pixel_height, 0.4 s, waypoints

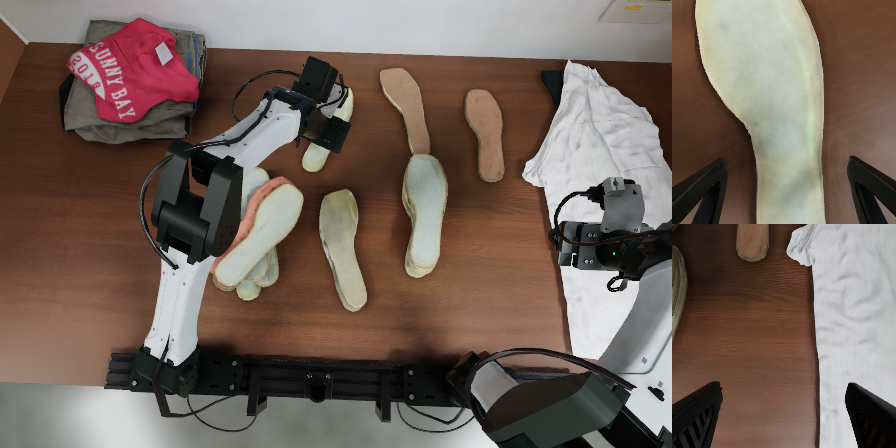R 395 623 182, 0 89 46, 100 1 -3, 81. L -26 780 475, 20 90 38, 89 -1 -45, 79. Camera 810, 0 95 31, 100 0 0

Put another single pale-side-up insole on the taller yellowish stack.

R578237188500500500499 L324138012497498502494
